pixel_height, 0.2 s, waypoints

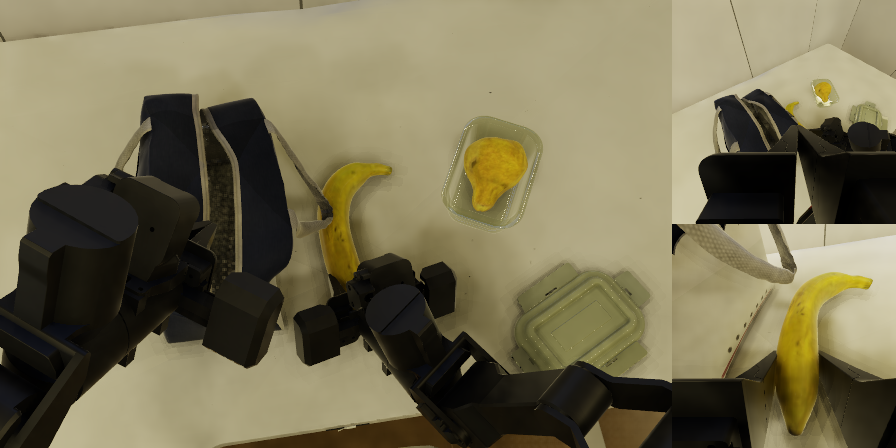R 13 893 340, -44 48 75, 90 19 40, 30. L -103 593 263, 37 60 71, 89 0 -46, 0. Camera 923, 0 91 42, 100 0 0

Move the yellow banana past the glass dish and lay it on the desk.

R378275044501500500486 L204234329500500500500
